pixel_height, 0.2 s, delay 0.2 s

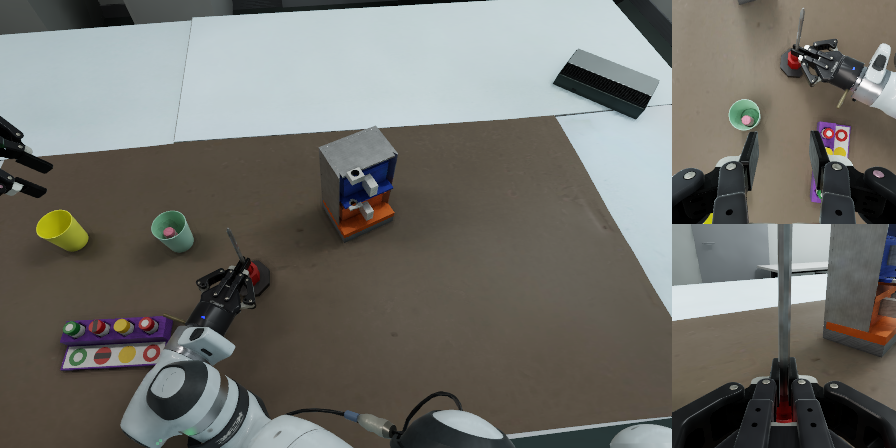R -198 723 333, 33 13 94, 94 2 -33, 9. L -421 417 324, 49 87 9, 18 0 -98, 42. Camera 810, 0 86 51, 100 0 0

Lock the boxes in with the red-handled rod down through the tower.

R253240174490498455491 L038178393500500500499
